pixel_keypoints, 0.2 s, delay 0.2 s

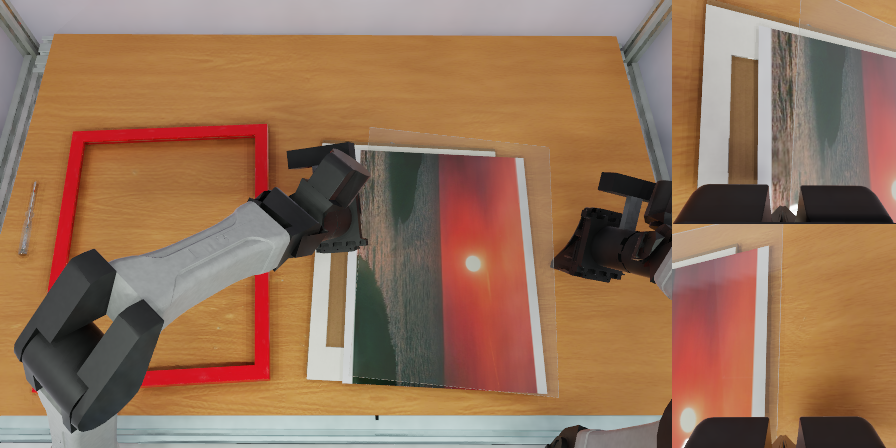R 346 64 861, -29 -12 95, 93 18 31, 0. L 31 28 855, 35 -8 93, 93 -8 -36, 0. Camera 843, 2 -40 -92

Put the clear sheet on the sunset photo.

R774589507707565503716568504 L493556516527545514515546514
